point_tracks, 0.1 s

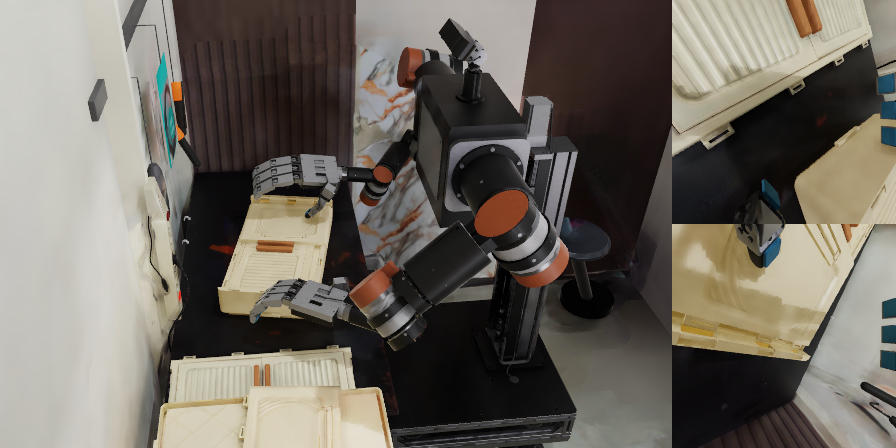R -130 -65 2184, -38 56 73, 85 53 4, 140, tips -101 -35 149, -163 -200 128, -134 -218 126, -104 -235 123. L -72 253 1863, -11 77 63, -99 -2 -15, 144, tips -104 36 147, -157 204 127, -127 222 126, -95 234 127. Camera 1322, 0 -83 -56
0: (307.8, 179.7, 2.096)
1: (272.3, 189.4, 2.181)
2: (315.9, 216.7, 2.187)
3: (-0.101, -0.035, 0.149)
4: (-0.163, -0.200, 0.128)
5: (-0.134, -0.218, 0.126)
6: (-0.104, -0.235, 0.123)
10: (313.0, 287.4, 1.787)
11: (277.8, 319.3, 1.851)
12: (339.3, 319.5, 1.875)
13: (-0.104, 0.036, 0.147)
14: (-0.157, 0.204, 0.127)
15: (-0.127, 0.222, 0.126)
16: (-0.095, 0.234, 0.127)

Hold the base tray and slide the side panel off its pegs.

0: (309.1, 180.6, 2.094)
1: (273.4, 190.0, 2.179)
2: (317.5, 217.8, 2.185)
6: (-0.105, -0.236, 0.123)
10: (312.9, 287.4, 1.787)
11: (277.7, 319.3, 1.851)
12: (339.4, 319.5, 1.875)
14: (-0.157, 0.205, 0.127)
16: (-0.095, 0.235, 0.127)
